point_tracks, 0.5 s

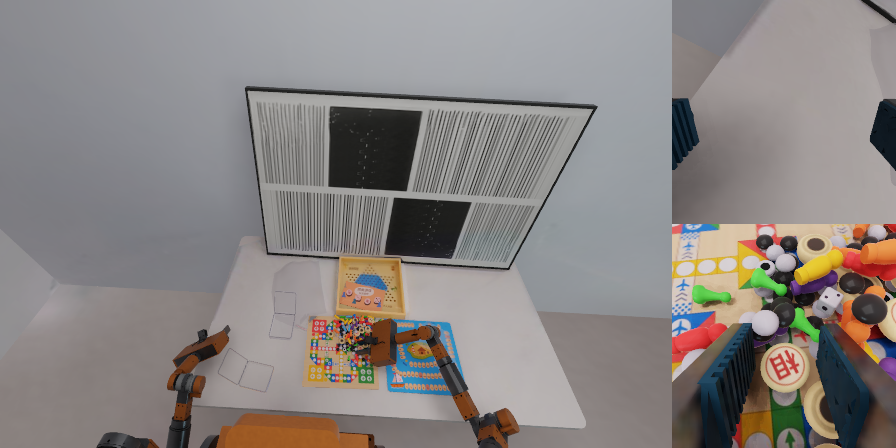R 98 494 1230, -72 40 57, 15 -70 70, 30. L -459 421 1177, 3 -12 99, 91 -41 -8, 88. Camera 1239, 3 -70 -71
0: (384.9, 342.0, 1.162)
1: (360.0, 354.0, 1.213)
2: (361.2, 341.6, 1.248)
10: (201.3, 350.9, 1.058)
11: (228.4, 328.8, 1.173)
12: (203.7, 339.6, 1.182)

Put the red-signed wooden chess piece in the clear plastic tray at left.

0: (384.8, 342.3, 1.163)
1: (360.0, 352.3, 1.219)
2: (360.9, 343.5, 1.244)
10: (201.0, 350.4, 1.058)
11: (228.1, 328.3, 1.172)
12: (203.4, 339.1, 1.181)
